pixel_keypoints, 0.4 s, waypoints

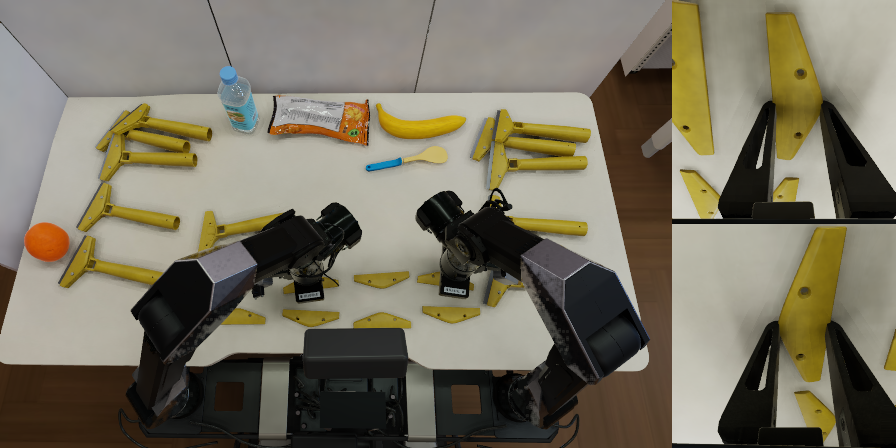R 208 100 861, 1 36 93, -15 92 -35, 29. L -47 108 865, 4 35 94, -14 -93 35, 29. Camera 857, -2 -36 -93

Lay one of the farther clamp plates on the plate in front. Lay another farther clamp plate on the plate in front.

R628547477612560478612590482 L468554477474567477474596481
